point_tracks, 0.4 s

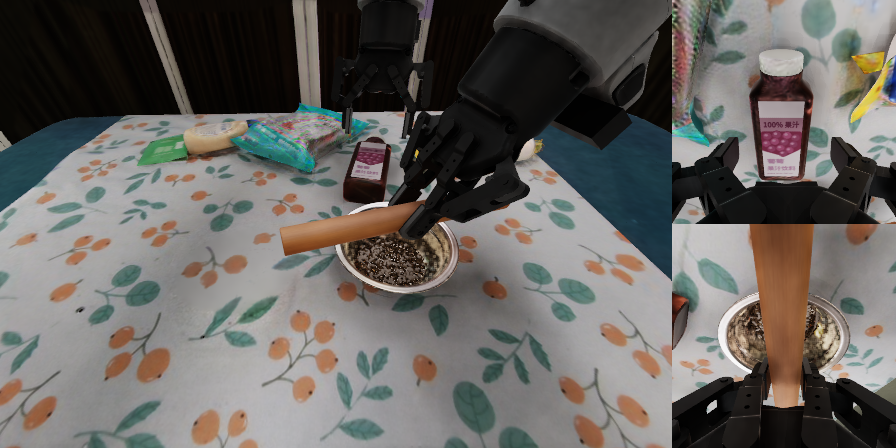R 74 -12 279, -50 72 47, 28 65 -70, 25. L 63 -146 436, -6 91 41, 98 14 -16, 80. Camera 270, -1 -73 -68
0: (504.8, 100.0, 0.222)
1: (400.4, 198.8, 0.295)
2: (421.3, 226.8, 0.263)
10: (386.6, 40.0, 0.387)
11: (408.5, 133.3, 0.428)
12: (344.6, 127.8, 0.444)

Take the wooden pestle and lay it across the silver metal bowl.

0: (493.5, 125.0, 0.239)
1: (402.3, 219.9, 0.303)
2: (411.0, 232.4, 0.288)
10: (380.4, 81.2, 0.405)
11: (401.4, 166.7, 0.449)
12: (340.5, 159.8, 0.465)
